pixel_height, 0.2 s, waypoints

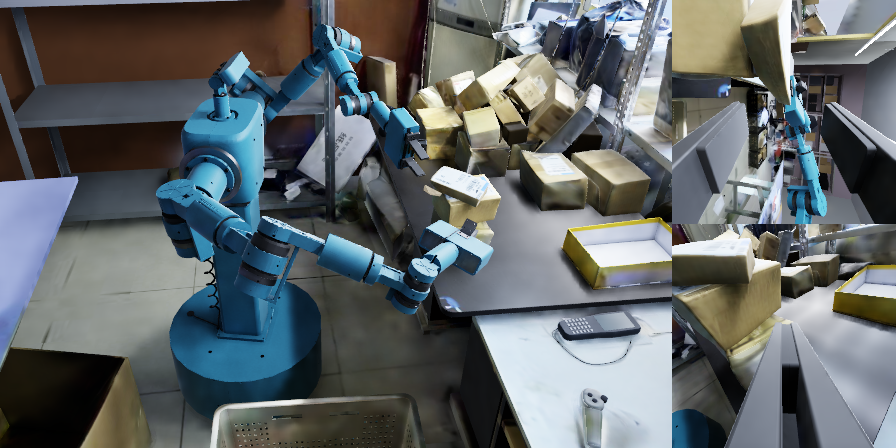R 325 813 1144, 52 28 81, 80 17 -58, 0. L 222 743 1362, 39 21 -90, 6 -98 -20, 49. Camera 992, 0 56 83, 100 0 0

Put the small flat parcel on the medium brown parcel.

R473234179 L415153265500500500501
